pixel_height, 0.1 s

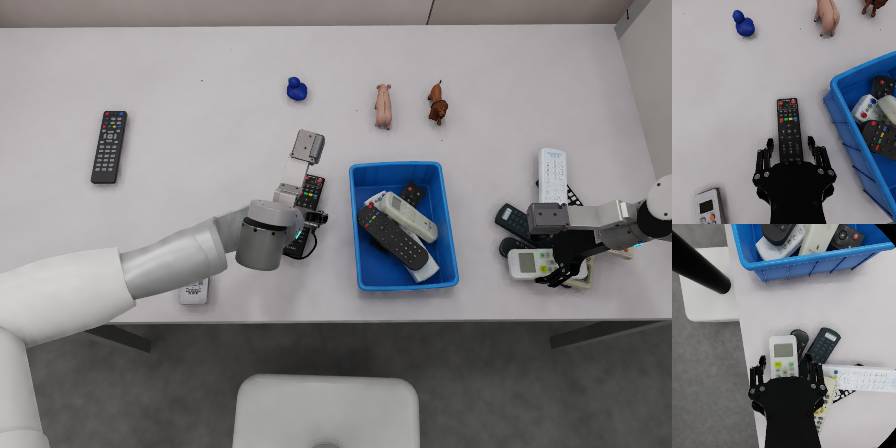R 387 788 247, -35 94 0, 3 1 100, 72. L -36 810 341, 13 86 49, 97 0 -25, 63. Camera 849, 3 93 36, 100 -3 0

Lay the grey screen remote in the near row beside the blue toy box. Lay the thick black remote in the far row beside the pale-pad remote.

R535263042499500500496 L302213020499500501497
